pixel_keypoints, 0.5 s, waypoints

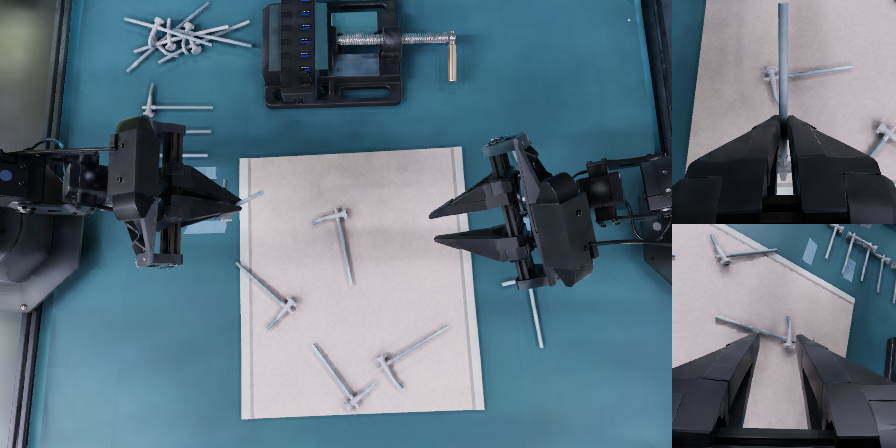R 118 1 628, -87 17 47, -29 -94 -18, 20. L -118 -22 666, 85 8 53, 3 98 -19, 2. Camera 784, -3 -22 -97

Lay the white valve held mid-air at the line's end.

R758509485684571557652535549 L260447467330494542331473541
